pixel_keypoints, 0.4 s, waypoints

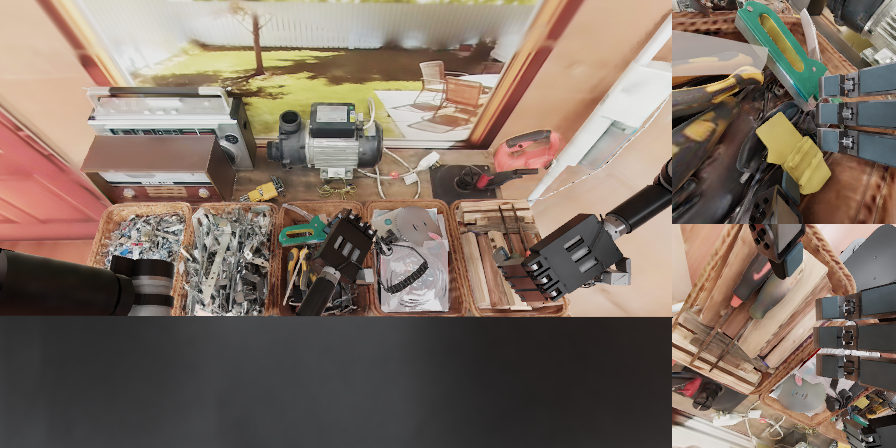R 447 111 727, 7 3 100, 100 3 -7, 44, tips -113 -63 132, -110 -112 131, -86 -132 133, -63 -152 126. L 22 89 885, -36 33 87, -14 -94 30, 50, tips -111 62 134, -114 119 134, -89 138 134, -66 157 126. Base. Head 0 63. Camera 864, 1 -45 -89

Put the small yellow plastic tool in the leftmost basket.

R729584500681572500708573501t500499500i500500500m500500500r500500500 L527526506507534501510559506t500500500i501498498m515480493r513480493 B500500500
